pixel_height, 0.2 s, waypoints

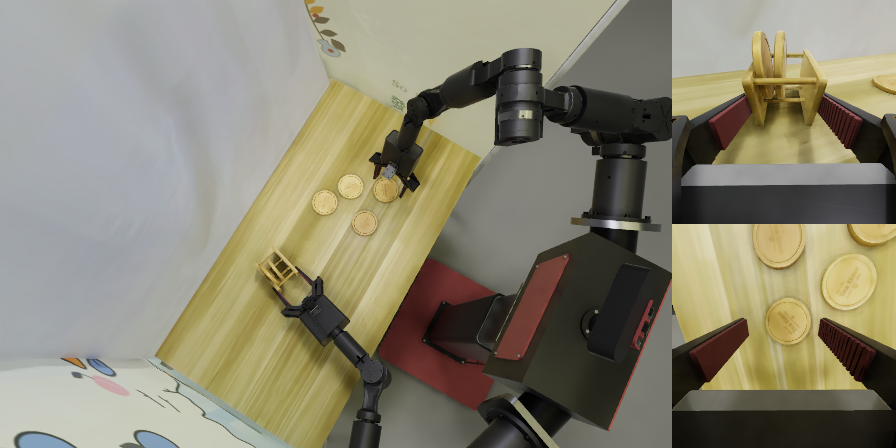R 150 1428 426, -9 97 -21, -78 6 62, 85. L -143 1439 156, -64 38 67, 72 0 69, 75. Camera 1478, 0 98 21, 100 0 0

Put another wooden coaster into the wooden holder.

R390186041503468505501 L286279039500500500494
